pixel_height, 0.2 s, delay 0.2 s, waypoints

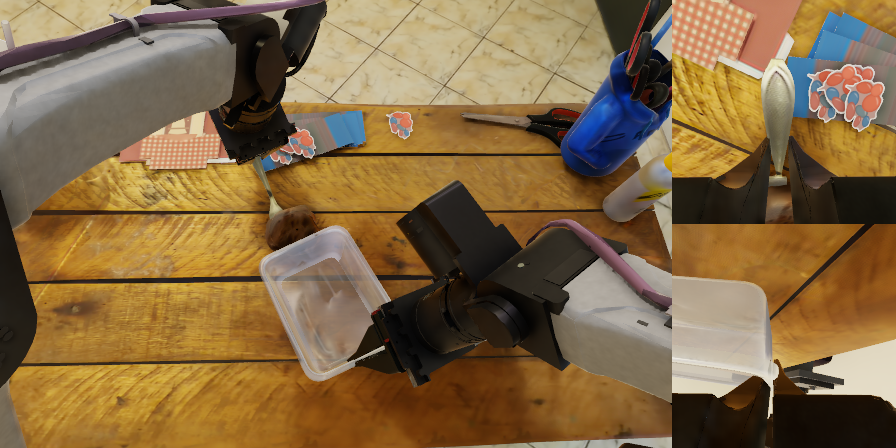R 42 521 90, -41 91 -5, 41 14 -90, 2. L -92 499 338, -23 88 42, 88 0 47, 13. Camera 563, 2 90 43, 100 -3 0

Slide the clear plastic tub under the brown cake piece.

R361358042501498499498 L252149067500501501487
